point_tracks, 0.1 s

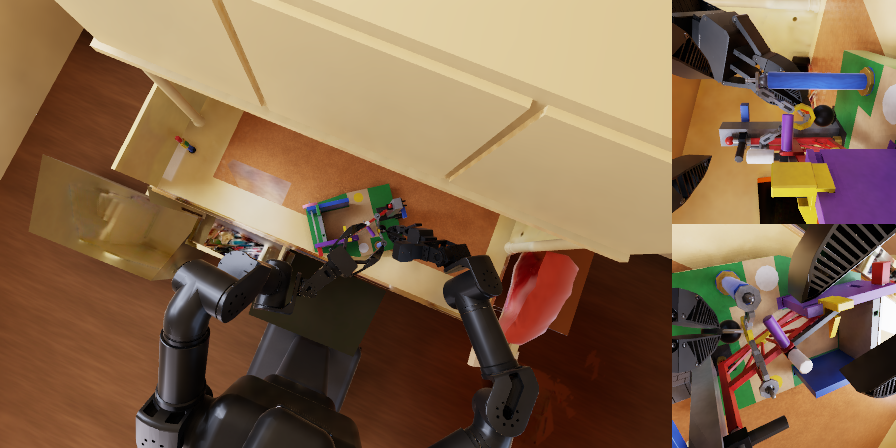R 176 26 1029, -49 -22 85, 8 -97 -21, 5. L 107 32 930, 77 -59 25, -62 -78 7, 70. Camera 1126, 0 -12 -99
0: (419.7, 242.6, 0.928)
1: (392.2, 236.1, 1.032)
2: (393.1, 228.3, 1.027)
10: (341.6, 262.0, 0.900)
11: (364.1, 223.1, 0.933)
12: (384.3, 248.0, 0.926)

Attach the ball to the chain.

0: (417.8, 242.5, 0.929)
1: (390.6, 235.3, 1.032)
2: (391.3, 229.1, 1.028)
10: (341.6, 262.0, 0.900)
11: (364.0, 223.0, 0.933)
12: (384.4, 248.1, 0.926)
